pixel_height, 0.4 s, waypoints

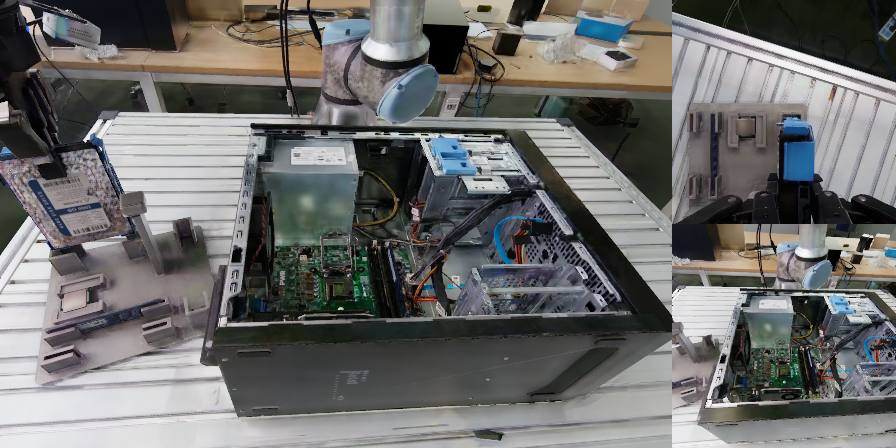R -323 281 365, 0 100 -3, -39 3 92, 27. Camera 468, 4 71 71, 100 -6 0

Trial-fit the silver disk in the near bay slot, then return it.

R071192139500500500473
